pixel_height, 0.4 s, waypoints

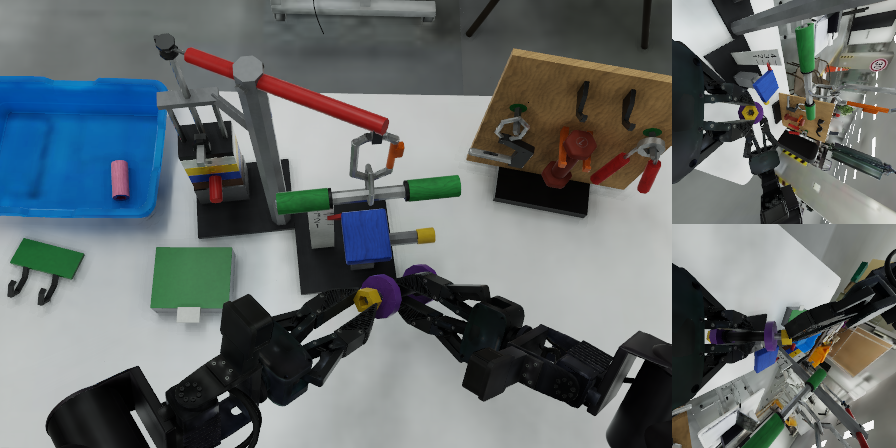R 92 871 213, -74 43 51, 21 -57 79, 19. L 30 814 179, 72 41 56, 68 -26 -69, 28. Camera 1012, 0 94 33, 100 0 0

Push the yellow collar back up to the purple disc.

R402291143500499501485 L367304188500500500486
